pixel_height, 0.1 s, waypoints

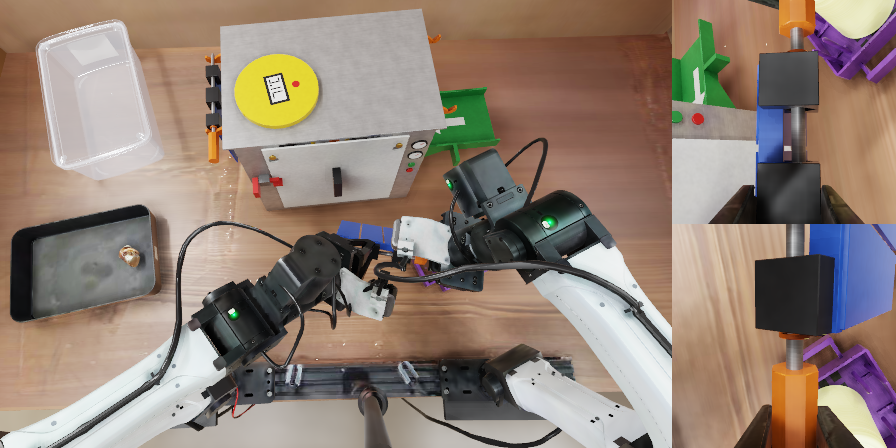R 145 599 126, -27 96 5, 16 0 99, 15. L 41 592 137, 64 60 48, -13 70 -70, 26. Camera 783, -1 96 30, 100 1 0

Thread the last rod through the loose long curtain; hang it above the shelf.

R432261184500500500485 L365253190500500500517
